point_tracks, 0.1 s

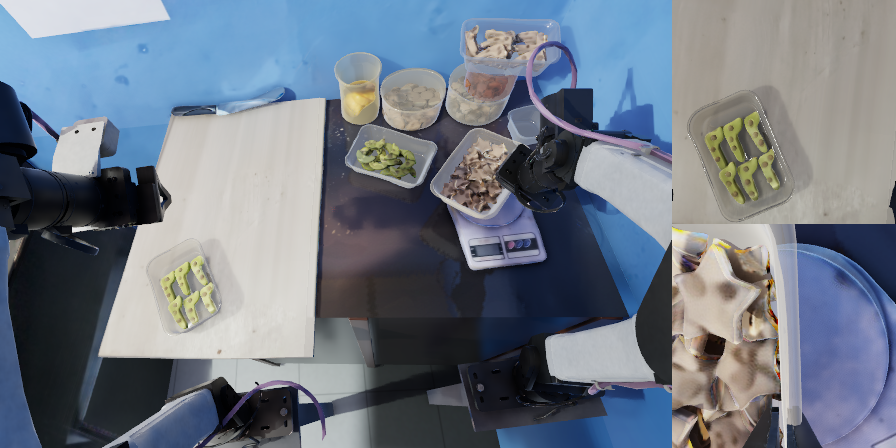R 336 -76 674, 8 4 100, 79 61 -8, 3. L -280 -28 481, 4 -3 100, 99 -14 -4, 90. Camera 703, -11 -44 -89
0: (544.1, 172.4, 0.554)
1: (507.0, 180.5, 0.675)
2: (516.9, 187.6, 0.673)
10: (58.3, 200.5, 0.361)
11: (169.7, 197.9, 0.479)
12: (91.9, 209.5, 0.483)

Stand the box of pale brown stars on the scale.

0: (554.2, 173.3, 0.566)
1: (512.2, 182.6, 0.687)
2: (521.0, 188.6, 0.686)
10: (58.3, 200.5, 0.361)
11: (169.7, 198.0, 0.479)
12: (91.9, 209.5, 0.483)
